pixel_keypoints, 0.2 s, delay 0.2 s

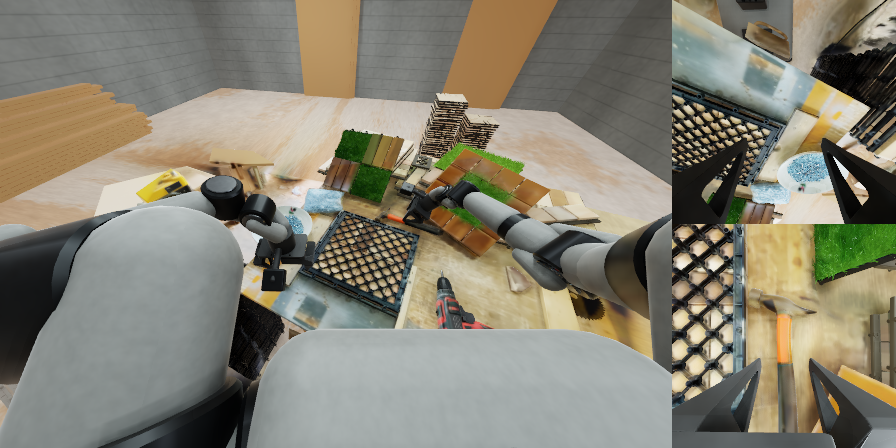R 281 -37 786, -41 36 84, 46 -71 53, 59. L -119 109 517, 0 69 72, -100 -1 1, 89. Base. Camera 597, 0 -69 -72

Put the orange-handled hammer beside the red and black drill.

R592470527565498528570481519 B500500500
